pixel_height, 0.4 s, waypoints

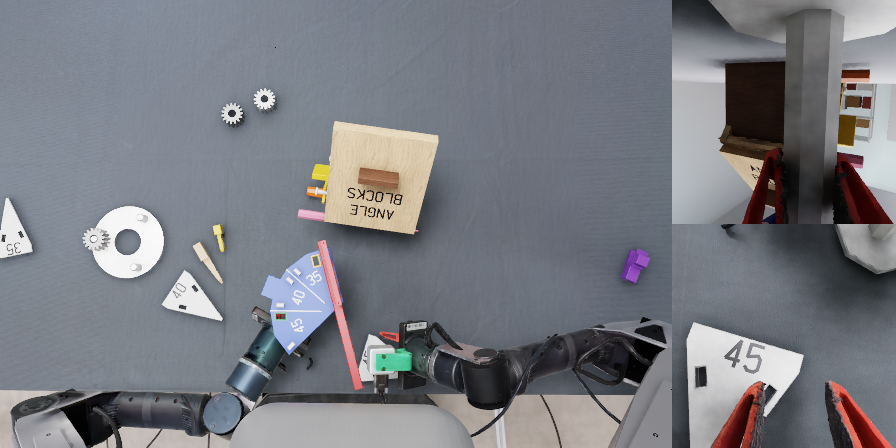R 79 939 -108, -55 83 11, 2 -13 99, 30. L -68 915 -14, 48 30 82, -86 1 50, 24. Camera 995, -1 99 11, 100 1 0

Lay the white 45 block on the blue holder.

R388369057487532515501 L304293078498500500476
